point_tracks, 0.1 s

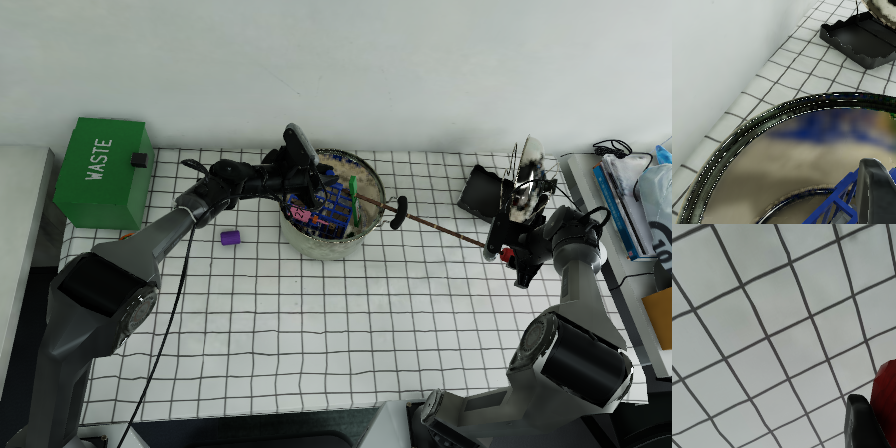R 361 67 859, 0 27 96, 36 -90 25, 30. L -13 -95 829, 76 -14 64, 46 81 -37, 18. Camera 864, 16 -45 -88
0: (542.1, 243.7, 0.744)
1: (511.5, 268.7, 0.853)
2: (517.7, 246.2, 0.866)
10: (277.3, 179.3, 0.752)
11: (333.8, 182.6, 0.822)
12: (325.0, 167.7, 0.836)

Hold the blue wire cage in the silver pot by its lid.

0: (541.5, 244.1, 0.744)
1: (512.2, 262.8, 0.857)
2: (514.5, 253.7, 0.862)
10: (277.3, 176.3, 0.756)
11: (331.7, 177.1, 0.829)
12: (327.2, 169.3, 0.836)
